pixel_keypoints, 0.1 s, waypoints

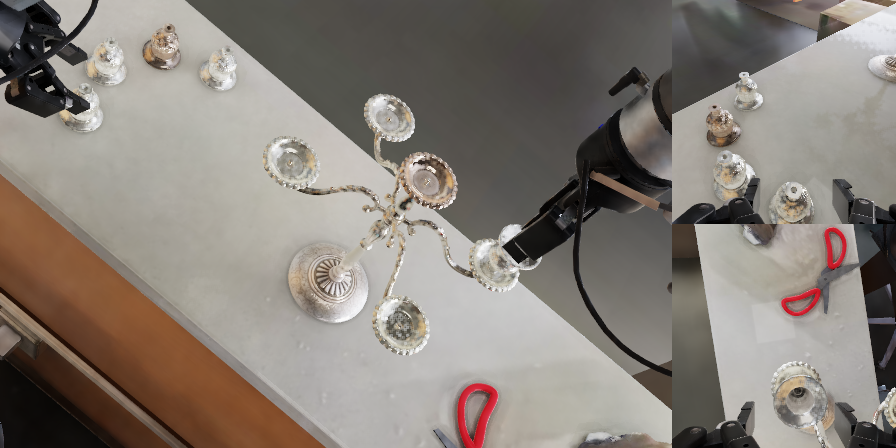R 195 7 772, -36 42 83, -65 53 -55, 68. L -293 -161 885, 40 29 87, 17 91 -38, 62. Camera 847, 36 -42 -83

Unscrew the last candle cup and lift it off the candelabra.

R775424500717478498674545502 L219225494307352475311267480
